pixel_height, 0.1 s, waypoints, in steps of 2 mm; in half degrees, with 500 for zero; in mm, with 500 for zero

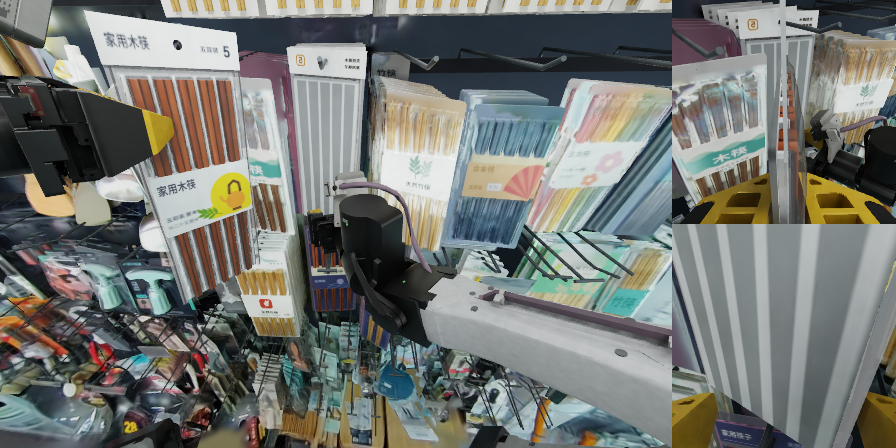R 3 281 407, -21 10 97, 98 -3 21, 69. L -167 72 246, 65 18 74, 76 -2 -65, 9. Camera 1365, -1 61 79, 100 1 0

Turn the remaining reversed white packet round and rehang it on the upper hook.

R338201549503501503501 L155126646500500500491
